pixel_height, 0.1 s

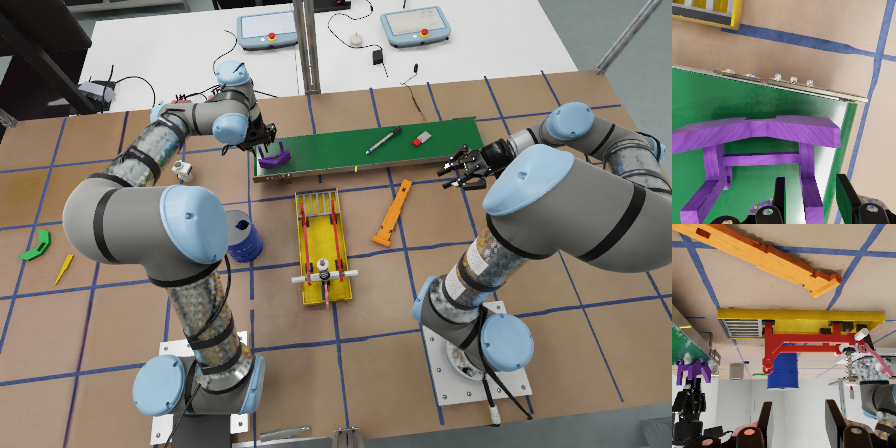R 282 802 505, -88 43 -22, 24 -1 -97, 38. L -265 890 678, 0 100 0, -94 0 -34, 37. Camera 1019, -2 91 42, 100 2 0

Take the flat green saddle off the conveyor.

R444179216500500500499 L261152122500500500501
